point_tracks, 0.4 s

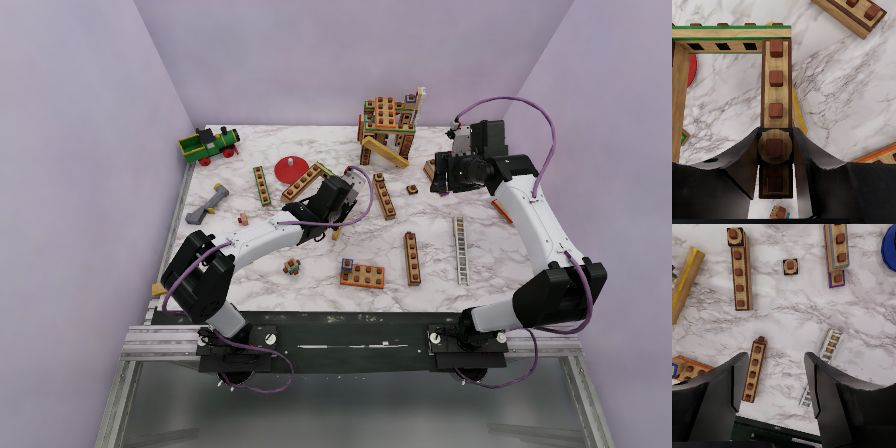R 285 -103 881, -21 -14 97, 97 -14 19, 61. L -5 -37 943, 30 -28 91, 80 60 -7, 31. Camera 939, 2 -48 -87
0: (471.6, 186.5, 0.765)
1: (430.2, 186.9, 0.873)
2: (457.9, 183.1, 0.888)
10: (319.9, 223.0, 0.833)
11: (341.6, 216.4, 0.941)
12: (327.2, 205.6, 0.945)

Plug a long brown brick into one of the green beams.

0: (475.2, 192.8, 0.775)
1: (432.9, 192.9, 0.882)
2: (459.8, 188.5, 0.899)
10: (321.7, 238.9, 0.873)
11: (320.0, 219.3, 0.981)
12: (313.2, 219.8, 0.978)
